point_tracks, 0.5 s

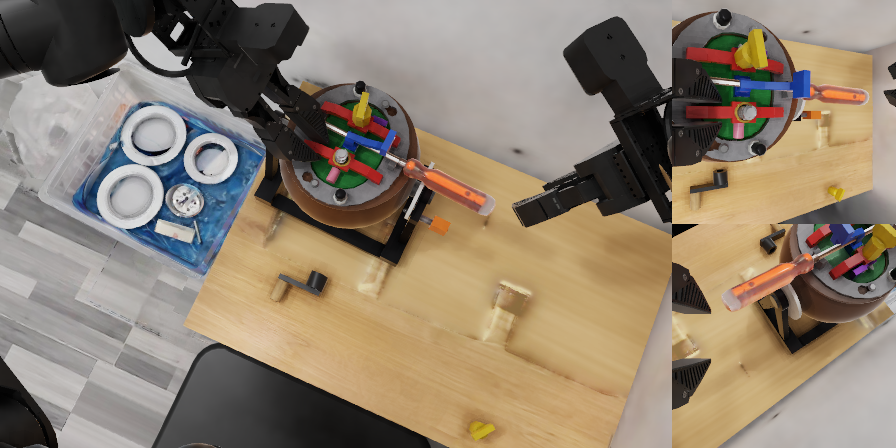R 232 -25 670, -25 18 95, 84 -46 30, 43. L -30 -97 710, 52 43 74, -44 87 -21, 19. Camera 884, 0 -23 -97
0: (612.5, 175.0, 0.555)
1: (518.8, 215.0, 0.660)
2: (559.4, 190.4, 0.679)
10: (249.0, 83.4, 0.621)
11: (304.0, 157.5, 0.706)
12: (318.2, 130.4, 0.714)

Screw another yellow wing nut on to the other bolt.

0: (612.2, 175.0, 0.555)
1: (518.4, 215.2, 0.660)
2: (559.2, 190.4, 0.679)
10: (269.8, 90.9, 0.565)
11: (313.1, 174.1, 0.654)
12: (331.8, 146.2, 0.663)
